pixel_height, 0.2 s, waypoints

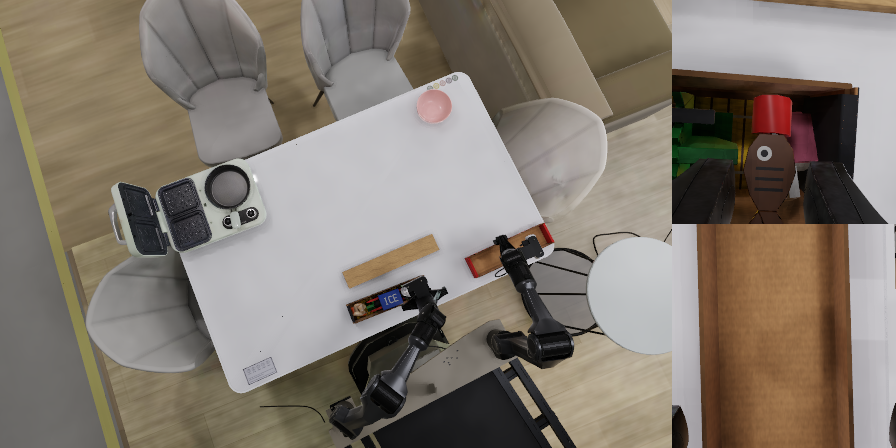R 590 1420 106, 36 92 16, 41 0 -91, 82. L 273 1412 -24, 2 93 36, 92 -16 36, 24. Camera 1497, -1 99 15, 100 1 0

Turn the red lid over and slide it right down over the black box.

R509252059501499501501 L419292079499500501510
